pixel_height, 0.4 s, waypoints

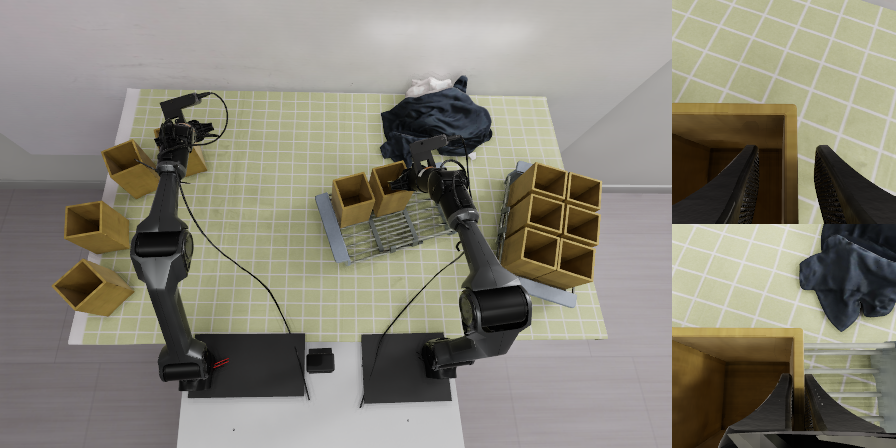R 217 826 442, -15 84 53, 96 -1 29, 6. L -372 857 578, -23 78 58, 93 1 37, 29. Camera 982, 4 94 35, 100 -4 0

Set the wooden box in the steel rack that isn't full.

R405177146498499501494 L188133125500500500501
